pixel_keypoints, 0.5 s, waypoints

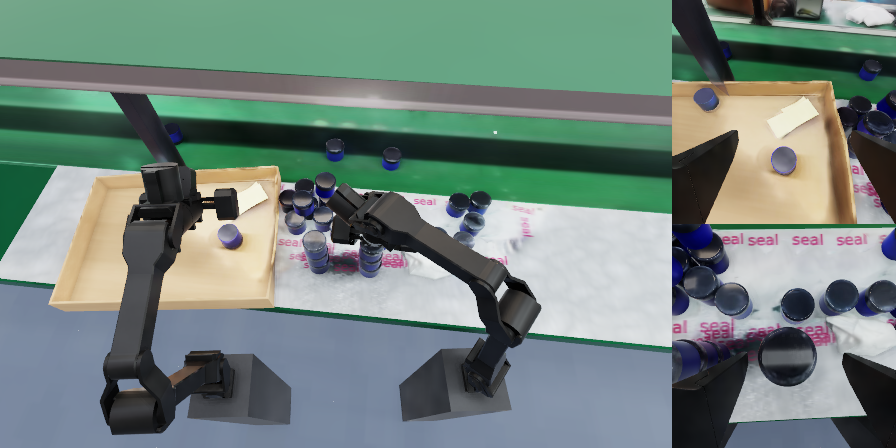R 91 29 859, 9 10 99, 99 11 -10, 72. L -293 -59 808, -3 -34 94, 100 -5 1, 86. Camera 959, -2 -49 -87

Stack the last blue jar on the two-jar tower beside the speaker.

R574541410538539417584533432 L347486500
